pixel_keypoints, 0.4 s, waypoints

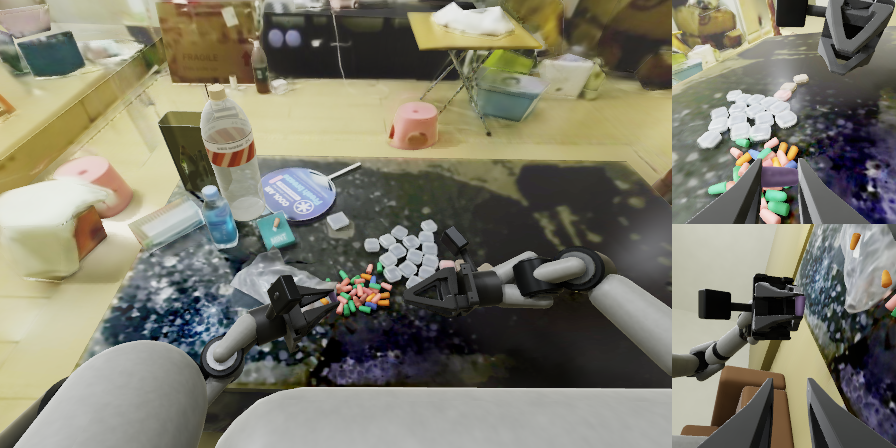R 123 119 545, -99 13 8, 13 42 90, 21. L -10 129 568, 88 -24 40, 43 76 -48, 21. Base. Camera 611, 0 -70 -72

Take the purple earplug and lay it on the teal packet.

R657595495583604491580613499 L421619531486593572473569570 B500500500
